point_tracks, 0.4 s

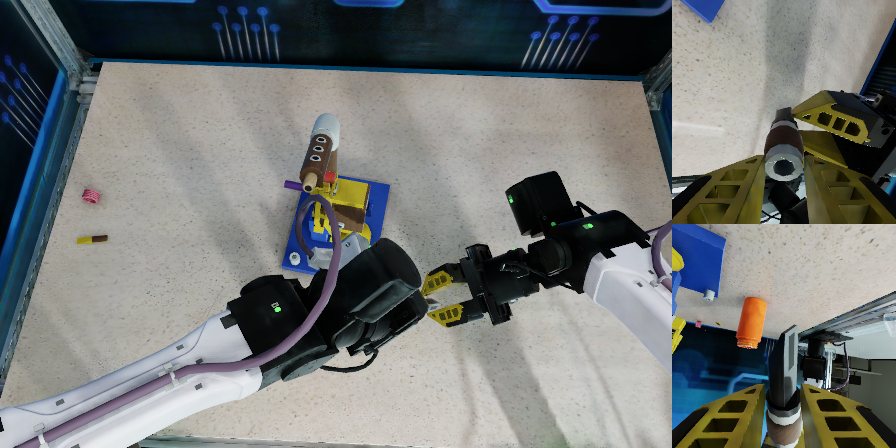R 129 104 692, -79 37 49, 27 93 -26, 21. L 83 107 649, 54 7 84, 69 -60 -40, 23. Camera 826, 1 -43 -90
0: (519.4, 273.0, 0.633)
1: (427.7, 287.3, 0.697)
2: (437.7, 317.3, 0.686)
10: (353.0, 317.5, 0.548)
11: (415.8, 300.4, 0.640)
12: (389.9, 318.8, 0.657)

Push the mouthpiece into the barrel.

0: (518.8, 273.3, 0.636)
1: (429.1, 288.7, 0.703)
2: (438.8, 317.5, 0.692)
10: (354.2, 317.4, 0.547)
11: (412.1, 304.1, 0.642)
12: (400.2, 312.5, 0.650)
